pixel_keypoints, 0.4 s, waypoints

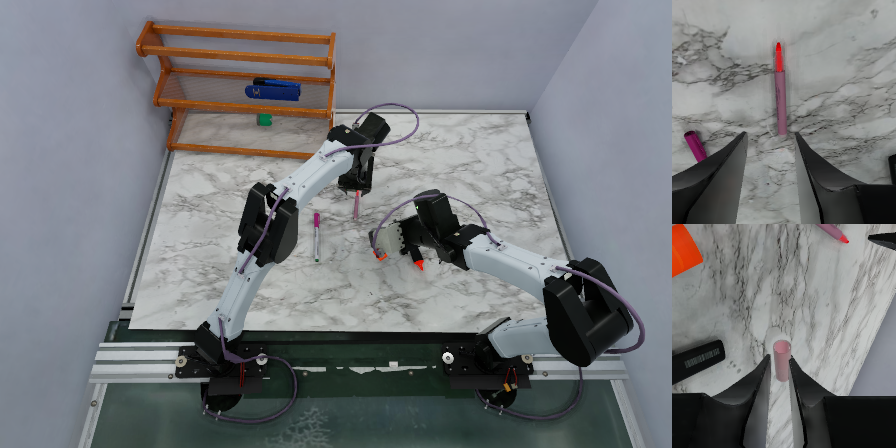R 173 -3 991, -45 -12 88, -23 -94 -25, 11. L 49 -87 1038, 6 13 99, 99 11 -8, 34. Camera 941, 1 -49 -87

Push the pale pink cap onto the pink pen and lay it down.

R599505486563485472561475468 L523438515533458513509455512
